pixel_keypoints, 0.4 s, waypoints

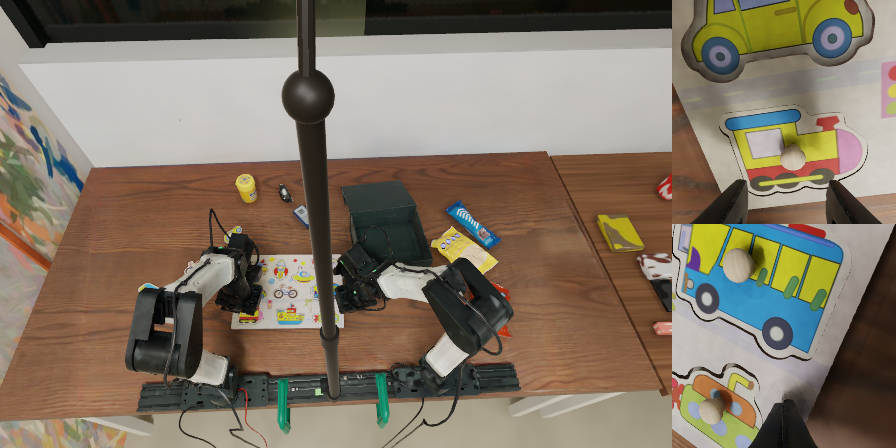R 16 218 1036, -42 45 79, 86 -6 50, 0. L -235 223 1007, 0 60 80, 99 13 -10, 36. Camera 997, 0 -57 -82

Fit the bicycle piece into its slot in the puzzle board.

R529604502506627502512625502 L383560506405596507382590507
